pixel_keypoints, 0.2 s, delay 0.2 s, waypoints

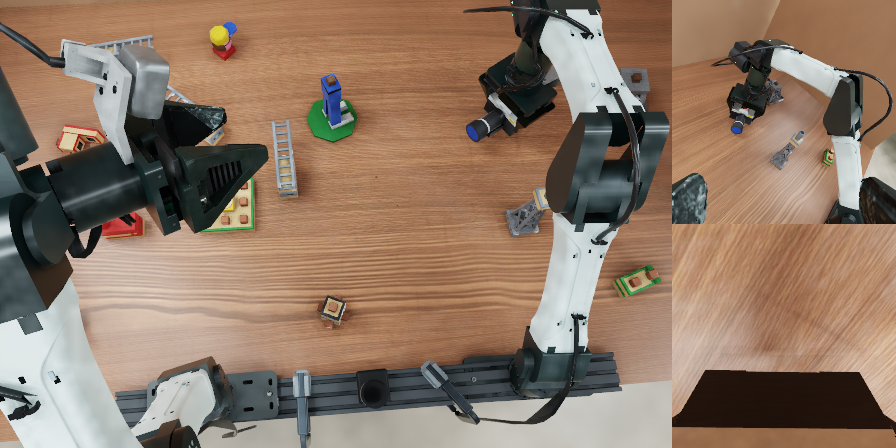R 301 -199 928, 2 35 94, 57 77 -30, 72. L -88 -74 449, 82 -39 42, 57 53 -62, 63. Camera 883, -1 -31 -95

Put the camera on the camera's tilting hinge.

R743280445697314450727364459 L258446504422405502376340508
